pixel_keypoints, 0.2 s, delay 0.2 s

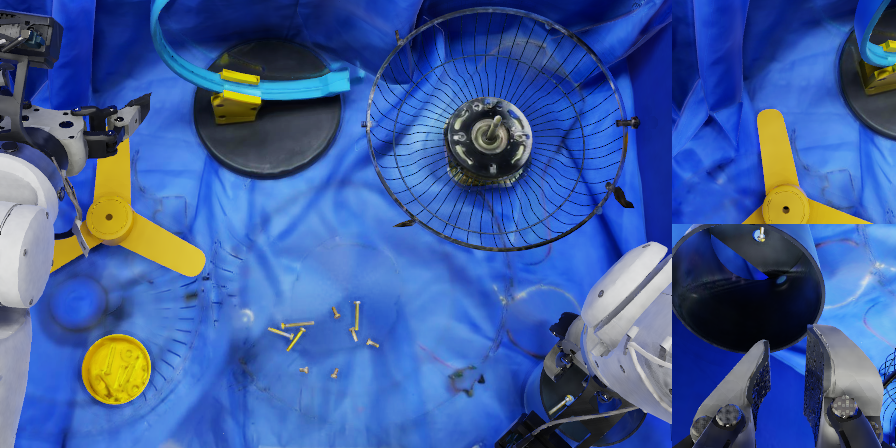R 224 131 843, 1 27 96, -72 -67 19, 17. L -245 -126 882, 9 -60 80, 99 12 -3, 120. Camera 1022, 0 -27 -96

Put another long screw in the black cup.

R688627576687683564648653564
